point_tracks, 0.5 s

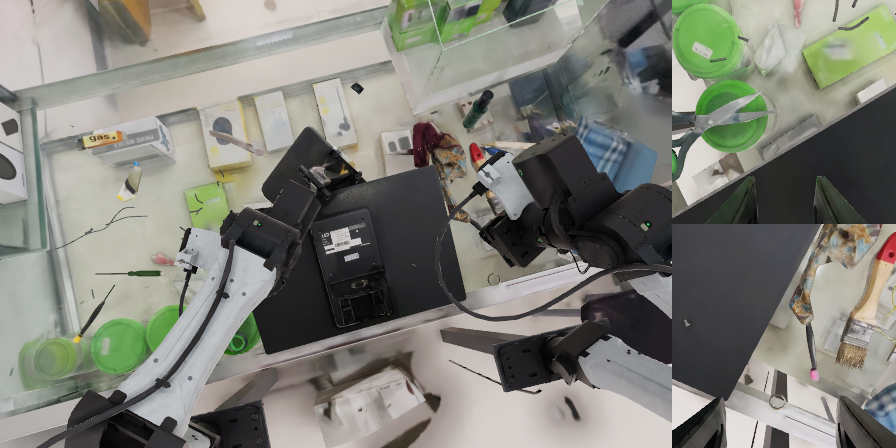R 239 -1 671, -18 -1 98, 76 -64 13, 56. L -157 73 742, -41 16 90, 20 -94 26, 29. Camera 842, 0 -19 -98
0: (553.3, 224.3, 0.553)
1: (481.7, 240.1, 0.667)
2: (519.0, 207.0, 0.676)
10: (257.5, 263.0, 0.634)
11: (241.9, 254.9, 0.748)
12: (234.1, 284.8, 0.735)

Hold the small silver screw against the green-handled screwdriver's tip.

0: (507.5, 238.0, 0.591)
1: (454.1, 252.8, 0.705)
2: (476.9, 226.1, 0.714)
10: (211.2, 281.5, 0.625)
11: (193.6, 270.1, 0.733)
12: (186.7, 301.8, 0.720)
